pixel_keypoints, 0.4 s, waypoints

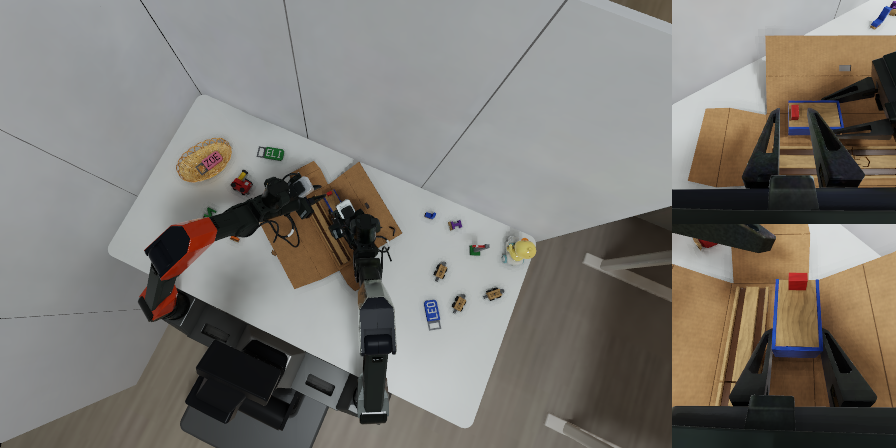R 4 -46 1095, -43 -63 64, 87 -48 11, 40. L -45 -93 1043, 76 -31 57, 48 86 -18, 24. Camera 1103, 0 -20 -98

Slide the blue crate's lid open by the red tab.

R519516498493482498507470496 L451468500488460501482443500
